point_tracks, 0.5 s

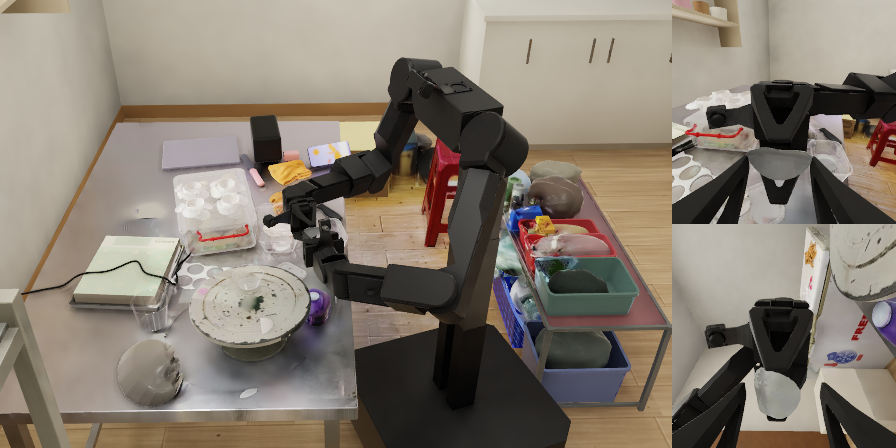R -64 22 1864, 34 52 -78, -1 83 55, 58. L -58 26 1850, -34 -55 76, 94 -19 28, 47. Camera 1278, 0 -83 -56
0: (298.0, 209.2, 1.958)
1: (311.5, 220.0, 1.843)
2: (311.9, 244.3, 1.886)
10: (329.0, 261.0, 1.758)
11: (325.9, 231.4, 1.859)
12: (301.3, 236.5, 1.840)

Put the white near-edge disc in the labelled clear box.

0: (298.0, 209.6, 1.958)
1: (311.5, 223.2, 1.848)
2: (312.0, 242.0, 1.881)
10: (329.0, 261.0, 1.759)
11: (325.1, 231.5, 1.859)
12: (302.2, 236.2, 1.841)
